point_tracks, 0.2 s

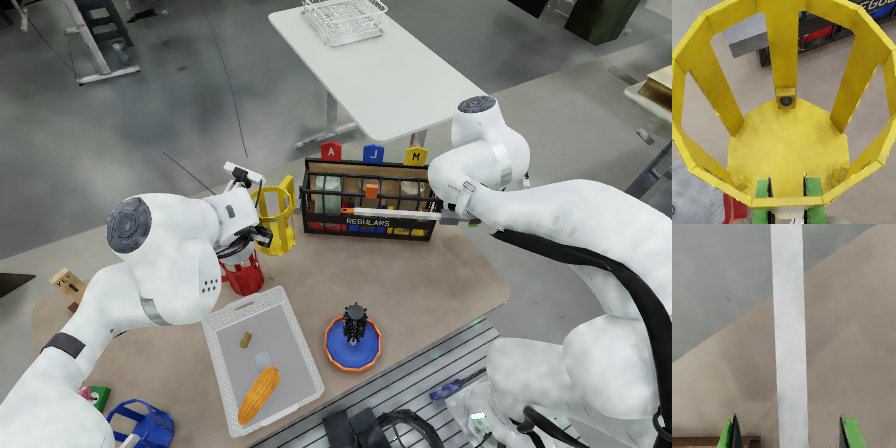R 350 -22 960, 26 59 76, -8 80 -60, 46. L -158 13 777, 27 2 96, 91 33 -26, 17. Camera 943, 0 -60 -80
0: (472.3, 184.1, 0.868)
1: (469.7, 205.7, 0.979)
2: (473.1, 225.7, 0.940)
10: (229.1, 229.7, 0.662)
11: (267.9, 233.2, 0.772)
12: (252.8, 227.4, 0.782)

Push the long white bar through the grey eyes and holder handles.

0: (484.9, 185.3, 0.867)
1: (480.8, 206.6, 0.979)
2: (484.8, 226.8, 0.940)
10: (246.4, 234.3, 0.678)
11: (275.1, 234.4, 0.794)
12: (266.4, 231.9, 0.798)
